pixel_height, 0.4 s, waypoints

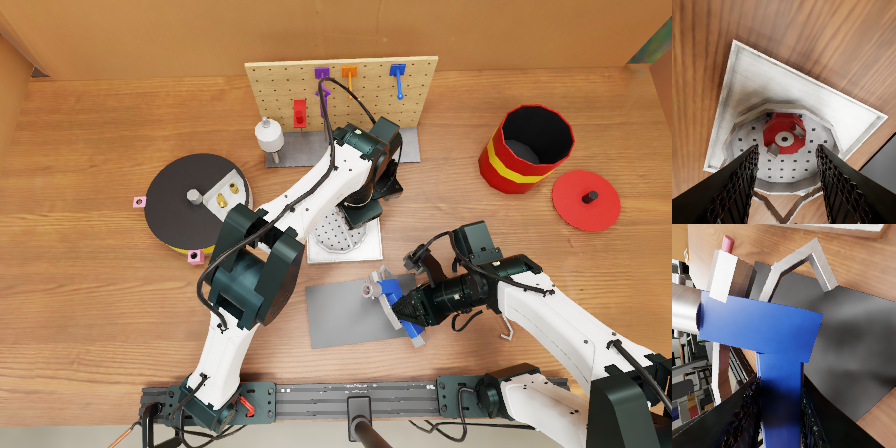R 113 738 91, -71 69 -14, 60 70 40, 28. L 25 748 287, -2 100 -4, 47 -2 -88, 49. Camera 801, -1 94 34, 100 1 0

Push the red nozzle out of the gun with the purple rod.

R401309063500501500472 L355194131512495493501
